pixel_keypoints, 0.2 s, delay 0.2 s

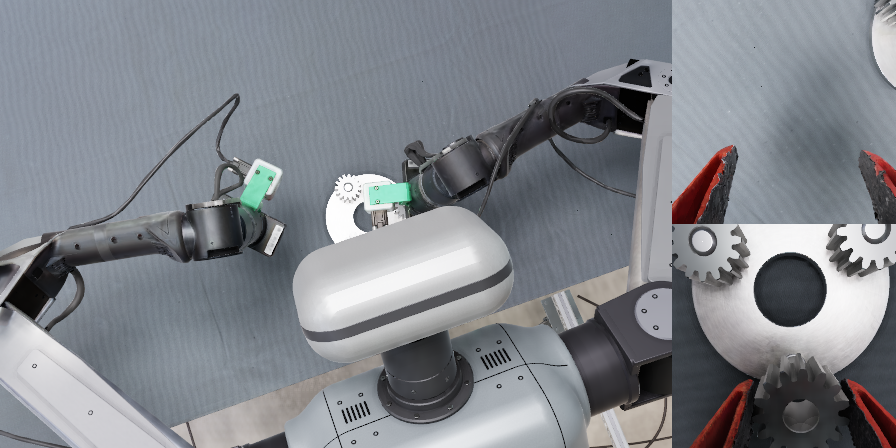R 111 -27 1278, -26 18 95, -7 -98 16, 42. L -119 -4 1218, 12 -7 99, 90 43 -8, 68. Camera 1314, 0 -16 -99

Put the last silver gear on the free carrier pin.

R599448503571483505569465500 L399505500447517500390476500
